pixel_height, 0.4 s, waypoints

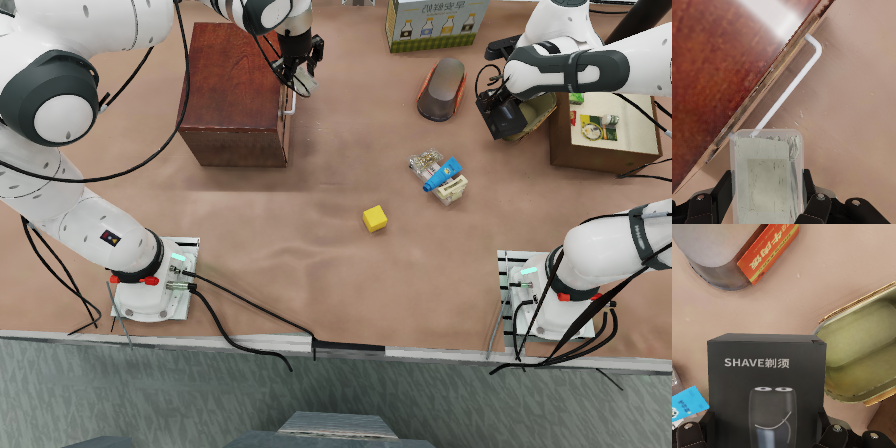R 436 911 648, 3 100 0, 96 -3 29, 73. L -91 830 686, 2 100 -2, 79 -1 62, 58. Camera 1080, 0 94 34, 100 0 0

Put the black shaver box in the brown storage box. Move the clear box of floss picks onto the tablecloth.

R567105195500521503461 L339101202502500503460
